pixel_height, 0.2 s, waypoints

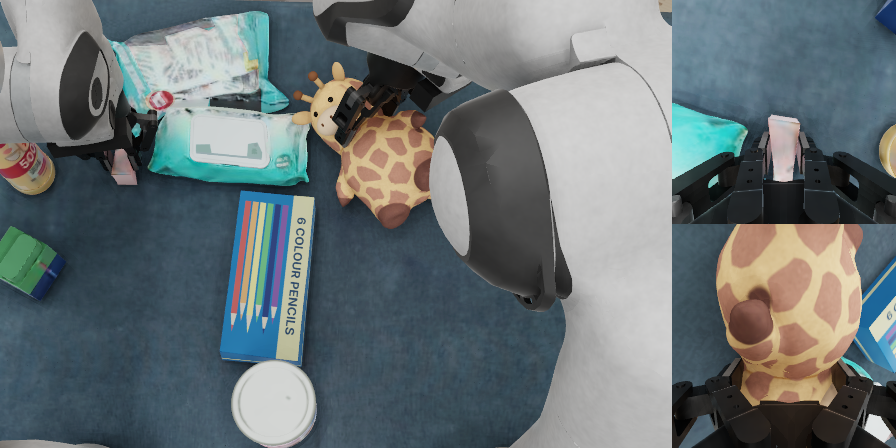R 38 961 452, -31 91 -27, -67 -41 -62, 76. L -287 999 421, 3 98 -18, -99 0 -16, 23. Camera 1027, 0 95 31, 100 0 0

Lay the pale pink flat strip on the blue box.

R394137102500500499460 L111165089500500500477
